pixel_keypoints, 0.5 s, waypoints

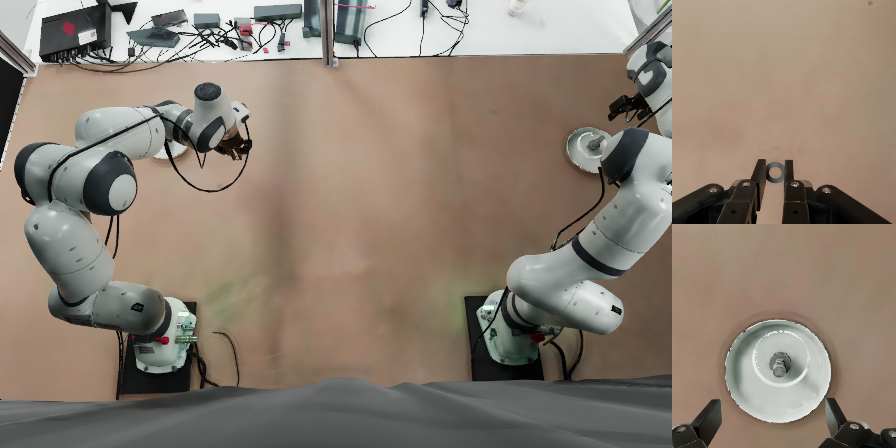R 919 -338 1301, 1 33 94, 100 -3 0, 87. L -339 -233 1393, -1 33 95, 100 -4 3, 19. Camera 1309, -1 -33 -95

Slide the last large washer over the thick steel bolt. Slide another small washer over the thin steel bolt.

R812308500 L331333494348364494342364495
